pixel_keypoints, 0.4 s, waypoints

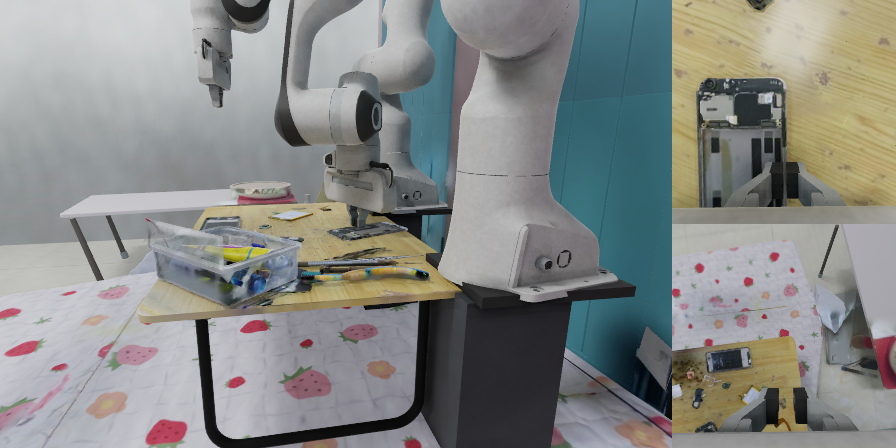R -289 -296 963, 1 97 23, -8 -23 97, 12. L 45 -5 821, 1 97 24, -55 -20 81, 2. Camera 198, 0 -97 -23

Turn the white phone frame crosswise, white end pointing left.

R378241500381319496384320504 L522393498521480494524482499
